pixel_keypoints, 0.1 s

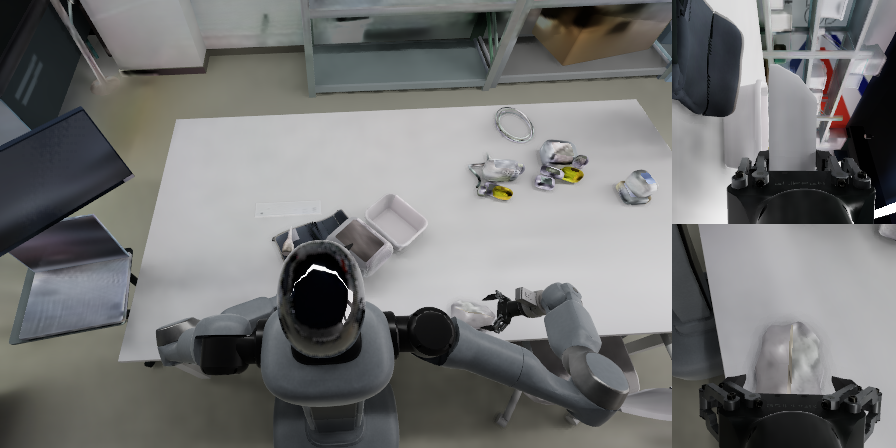R 515 320 1305, -47 33 82, 27 -83 49, 102. L 52 90 1336, 73 -60 34, -1 -51 -86, 50. Camera 1339, -1 -51 -86

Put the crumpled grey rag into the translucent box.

R669627510638659509641610509 L490568500514534514514539487
